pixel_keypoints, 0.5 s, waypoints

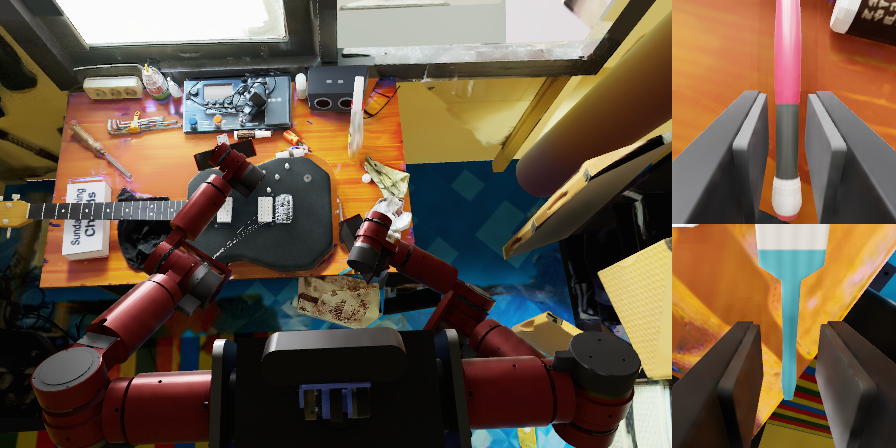R 53 102 1260, -12 39 91, 46 84 -29, 25. L -296 -191 1362, -13 -13 98, 95 -29 9, 17. Camera 1250, -1 -33 -94

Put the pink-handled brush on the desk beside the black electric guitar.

R530536507518550506525569508 L392399506399398505392402506
